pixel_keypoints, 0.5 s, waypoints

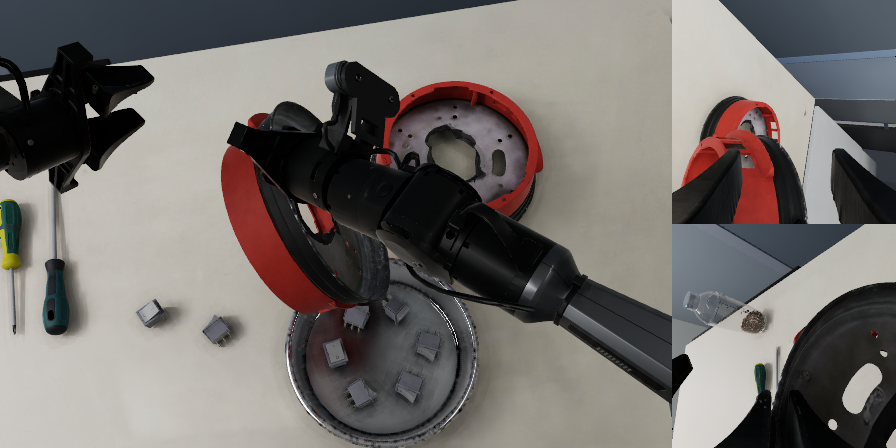R -71 -76 654, -63 -32 71, 66 26 71, 7. L -196 -120 636, 60 -44 67, 36 -60 -72, 49. Camera 852, -4 -43 -90

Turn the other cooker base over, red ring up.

R546391453452304438459326434 L218362530335242490346342492
